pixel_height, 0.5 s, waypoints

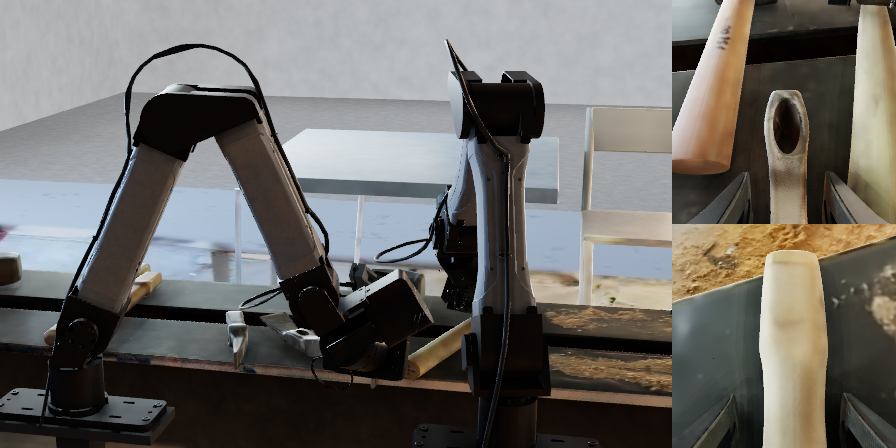R 240 519 1492, 40 66 64, 85 -1 -52, 52. L 59 507 1285, 26 42 87, 95 2 -30, 37. Camera 532, 0 25 97, 100 0 0

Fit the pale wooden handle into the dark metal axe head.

R496310014500500500448 L380352028500500499463
